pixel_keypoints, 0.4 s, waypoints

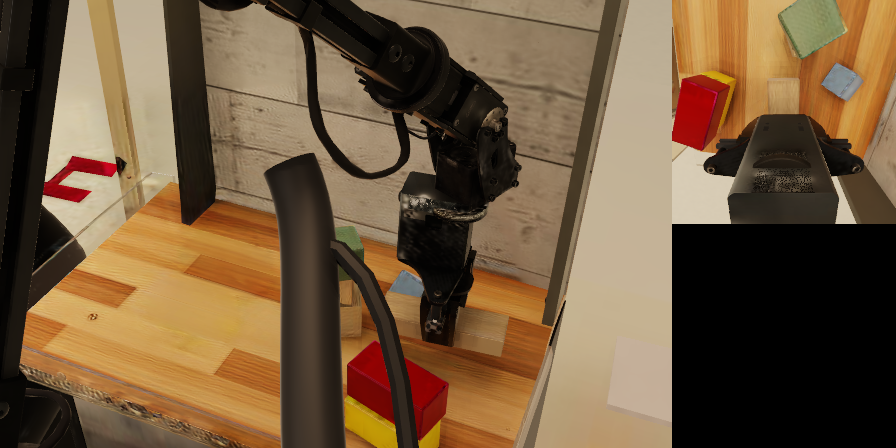R 79 64 594, -1 81 59, 30 -56 77, 28. Camera 453, 0 -81 -59

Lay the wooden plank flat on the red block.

R579417331553685367587636348
